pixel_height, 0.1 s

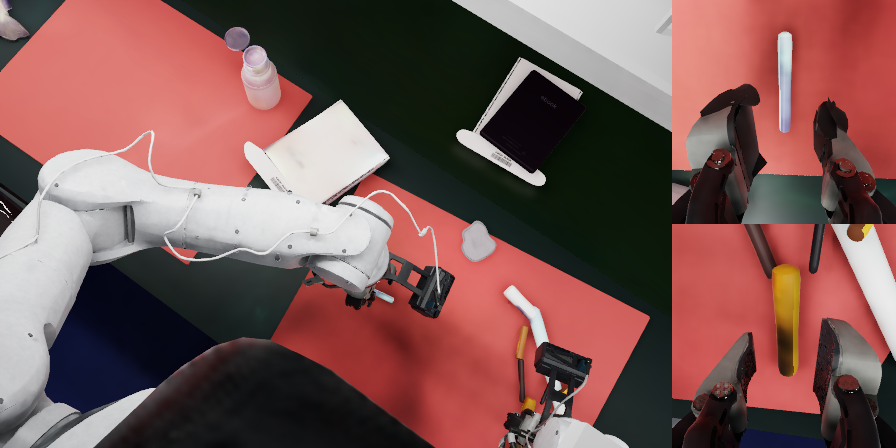R 291 981 -63, 5 99 13, 93 0 -36, 38. L 55 981 145, 15 99 -7, -43 0 -90, 32. Camera 1029, 0 97 24, 100 0 0

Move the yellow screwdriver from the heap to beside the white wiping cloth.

R529424042500500500501 L370287042500500500499
